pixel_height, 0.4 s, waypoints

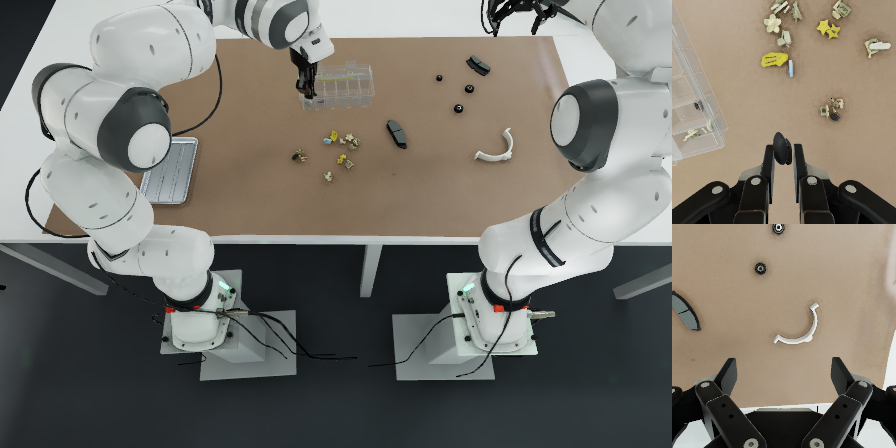R 418 650 819, 6 100 -6, 100 -6 -4, 87. L -87 792 782, 0 100 0, -22 0 -98, 17. Camera 987, -2 90 43, 100 2 0

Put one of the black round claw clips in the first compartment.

R514034337500500500501 L309087167501542500483
